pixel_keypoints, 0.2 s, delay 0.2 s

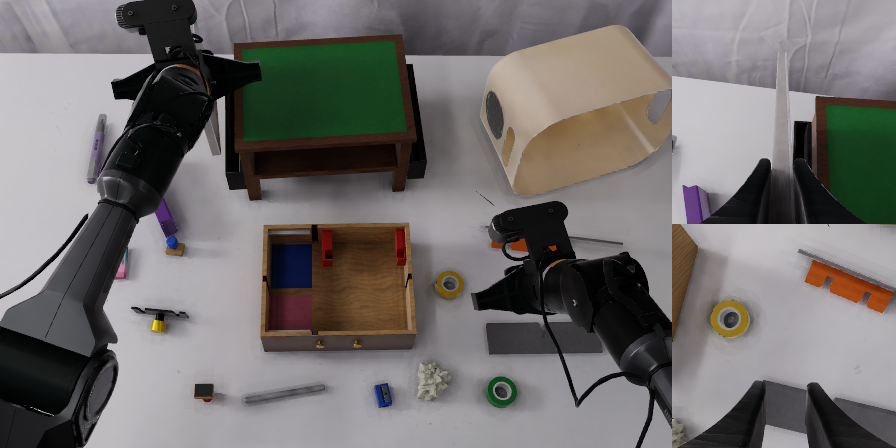R 227 72 902, -9 6 99, 97 -21 10, 22. L -171 -189 890, -8 -39 92, 99 -13 3, 11. Camera 972, 0 -45 -89

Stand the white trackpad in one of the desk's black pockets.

R723591496665593496701581497 L363290496382255496365257496
